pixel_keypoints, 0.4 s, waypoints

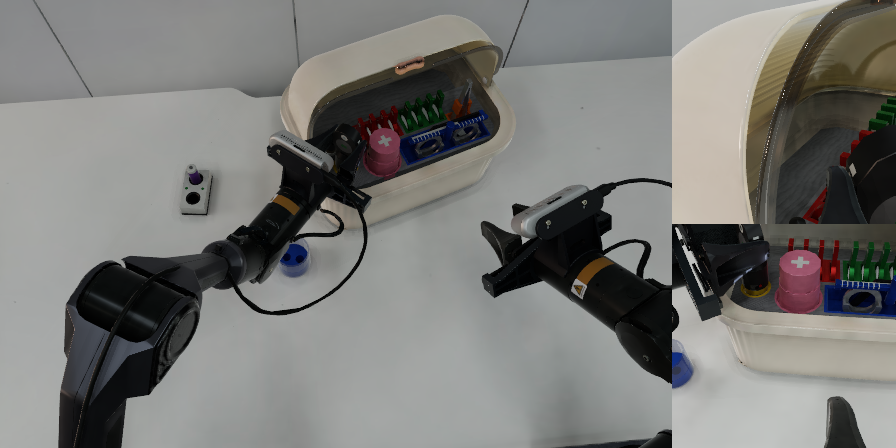R 206 -1 704, -42 -43 80, 87 -45 21, 41. L 16 -120 844, 56 -73 39, 83 51 -22, 40. Camera 896, 0 -44 -90

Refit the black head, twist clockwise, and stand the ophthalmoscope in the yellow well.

R743572500650514500687483499 L462470507524395509495371506
